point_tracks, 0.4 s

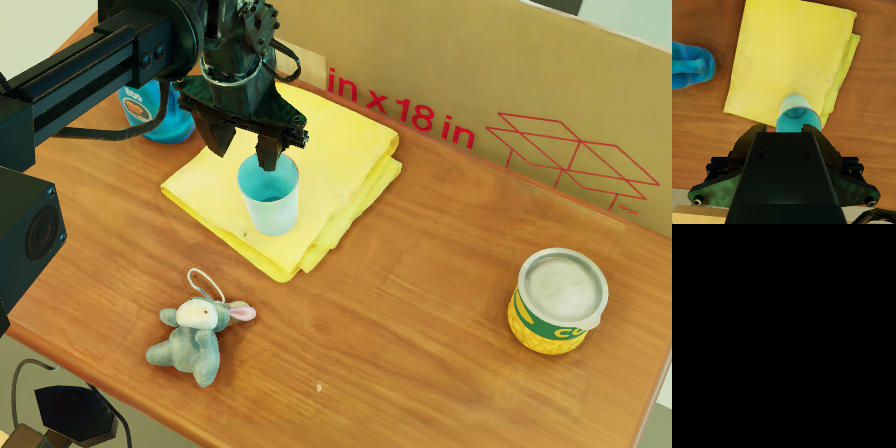R -66 -59 622, 3 47 88, 93 32 -19, 31. Camera 600, 0 -53 -85
0: (223.4, 36.8, 0.516)
1: (215.9, 134.0, 0.627)
2: (278.0, 154.5, 0.617)

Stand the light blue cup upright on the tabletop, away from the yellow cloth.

0: (215.6, 41.2, 0.520)
1: (210.0, 136.5, 0.631)
2: (271.6, 156.8, 0.621)
